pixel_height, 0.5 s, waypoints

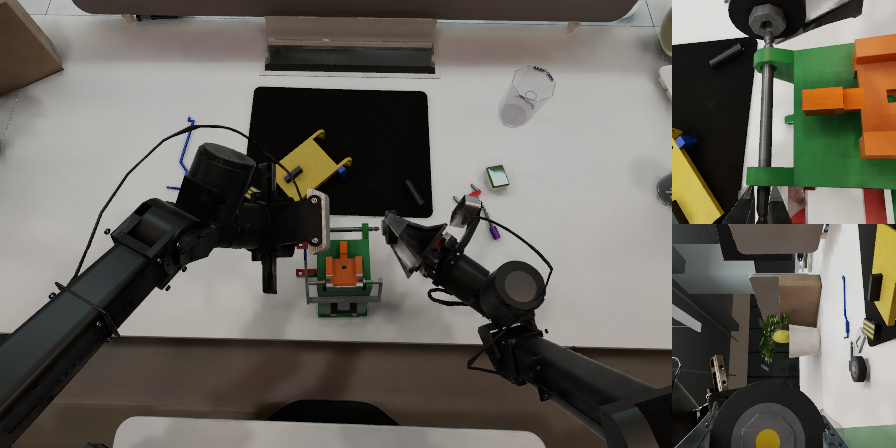R 84 598 218, -79 1 61, 1 100 -1, 50. L -40 591 214, 64 73 22, 3 26 -96, 6. Camera 756, 0 94 35, 100 0 0

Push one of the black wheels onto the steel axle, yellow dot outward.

R389230157500500499459 L307230165500501501494
